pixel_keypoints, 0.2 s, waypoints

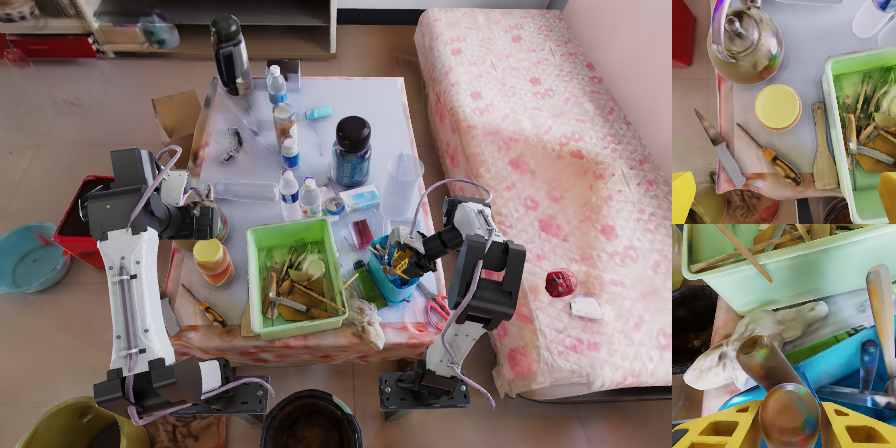R 157 103 932, -73 46 51, -1 -75 66, 26. L -308 0 746, -5 8 100, 100 0 5, 94. Camera 998, 2 -54 -84

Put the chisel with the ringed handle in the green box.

R609527395563545440565535419 L323492500
